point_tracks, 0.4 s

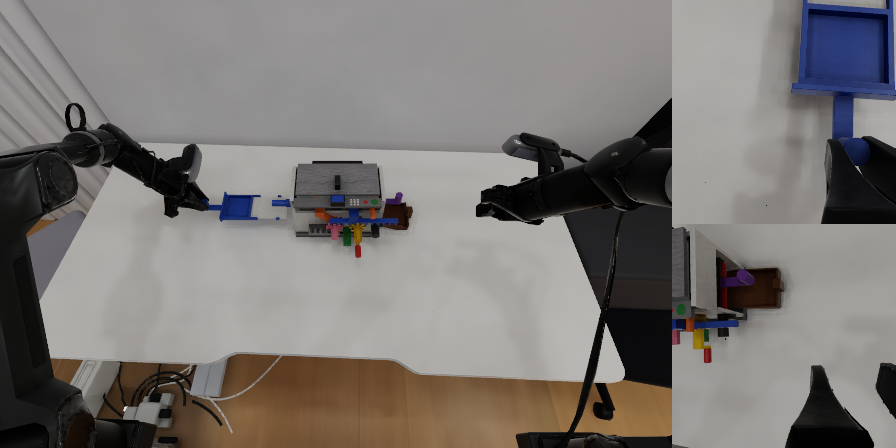R 280 -23 587, -25 16 96, 96 14 23, 39. L -312 -49 771, 48 43 76, 10 84 -54, 16. Camera 684, 0 -54 -84
0: (551.9, 194.9, 0.472)
1: (478.8, 208.8, 0.580)
2: (506.9, 213.8, 0.593)
10: (156.9, 174.9, 0.679)
11: (201.8, 209.1, 0.762)
12: (203.6, 196.9, 0.781)

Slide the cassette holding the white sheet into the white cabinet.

0: (552.0, 194.9, 0.472)
1: (479.0, 208.7, 0.580)
2: (506.9, 213.7, 0.593)
10: (161.2, 174.5, 0.680)
11: (206.8, 205.8, 0.765)
12: (207.9, 198.9, 0.775)
